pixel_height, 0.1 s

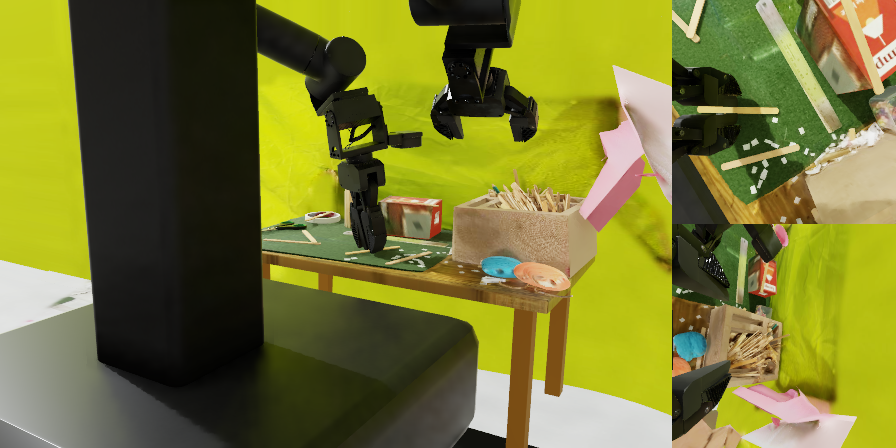R 251 92 1064, 32 58 74, 91 1 -41, 82. L 63 294 1176, 13 99 8, 47 0 -88, 9. Camera 310, 0 21 98, 100 0 0

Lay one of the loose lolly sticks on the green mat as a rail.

L370242021500500500510
